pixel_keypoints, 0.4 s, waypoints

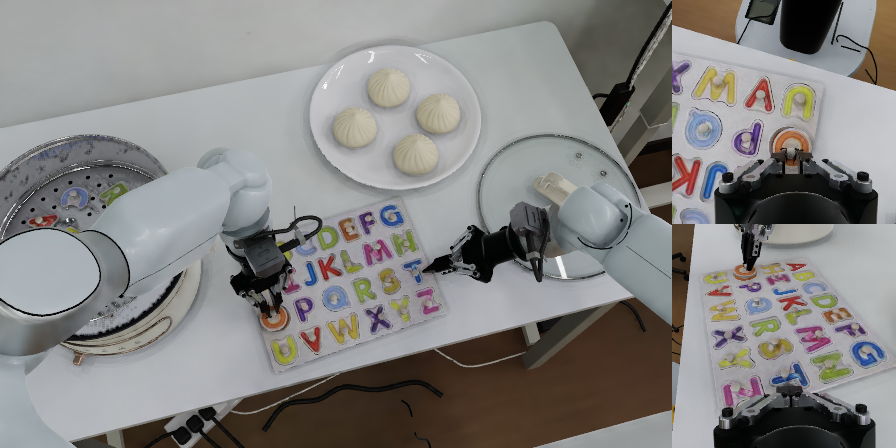R 153 79 1127, -72 30 63, -2 -91 41, 0. L -104 141 1088, 8 63 77, -85 44 -27, 8. Camera 1071, 0 -42 -91

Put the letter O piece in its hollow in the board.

R651542501592580502591563502 L426568502434635503444626501
